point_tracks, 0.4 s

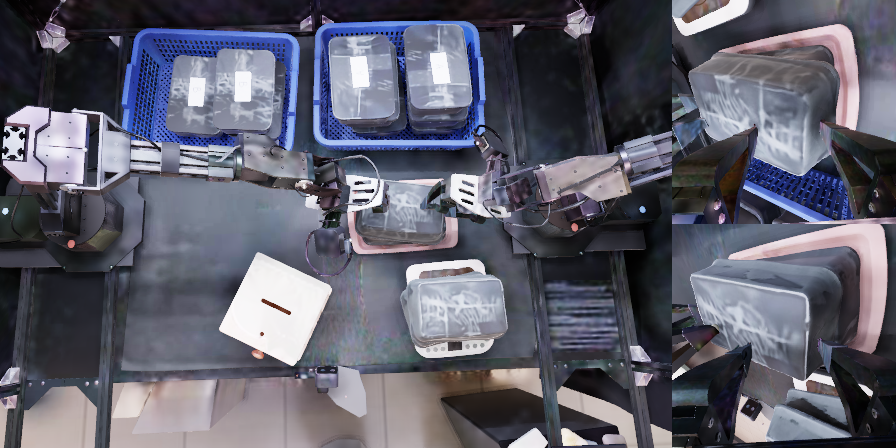R 188 -30 866, -55 12 83, 83 20 52, 57. L 67 -34 875, 52 24 82, -85 0 53, 56. Camera 952, 1 -20 -98
0: (490.1, 197.1, 0.766)
1: (421.9, 203.1, 0.845)
2: (451.5, 212.2, 0.886)
10: (339.0, 186.5, 0.776)
11: (354.2, 206.5, 0.895)
12: (390.0, 205.5, 0.854)

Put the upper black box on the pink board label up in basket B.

0: (497.0, 192.1, 0.736)
1: (424.8, 198.7, 0.812)
2: (452.9, 208.2, 0.853)
10: (337.9, 181.4, 0.739)
11: (359.5, 202.1, 0.855)
12: (394.5, 200.2, 0.811)
